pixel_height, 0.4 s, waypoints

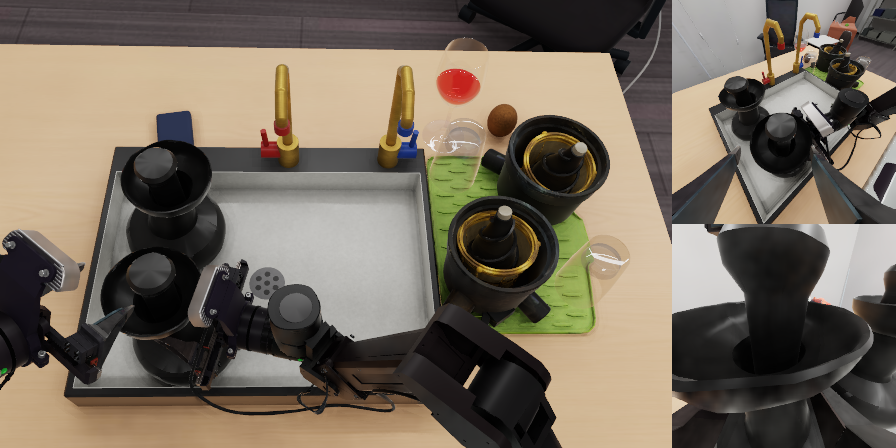R -195 750 298, -97 5 22, 22 1 98, 69. L -238 608 263, 52 49 70, 80 1 -61, 76. Camera 853, 3 87 50, 100 -3 0

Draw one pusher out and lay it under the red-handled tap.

R169313099501499501459 L105299229494501504499
